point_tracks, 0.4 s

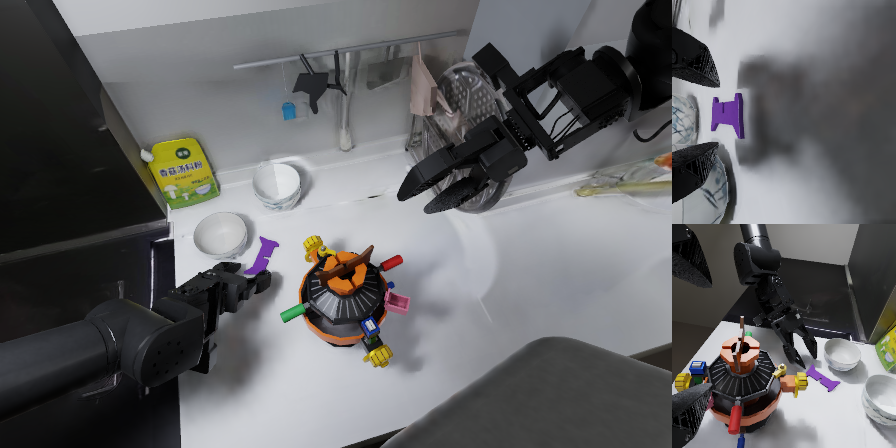R 106 -23 542, -74 53 41, 56 15 81, 92. L -184 99 814, 18 -16 97, -97 -21 14, 56. Camera 766, 0 -56 -83
0: (483.4, 159.0, 0.492)
1: (391.6, 200.7, 0.496)
2: (422.9, 215.0, 0.588)
10: (226.6, 287.1, 0.698)
11: (235.8, 265.4, 0.820)
12: (268.2, 273.2, 0.809)

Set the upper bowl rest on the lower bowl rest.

0: (483.5, 159.0, 0.492)
1: (391.8, 200.7, 0.496)
2: (423.0, 215.0, 0.588)
10: (230.6, 284.2, 0.711)
11: (239.2, 263.2, 0.833)
12: (271.1, 270.9, 0.822)
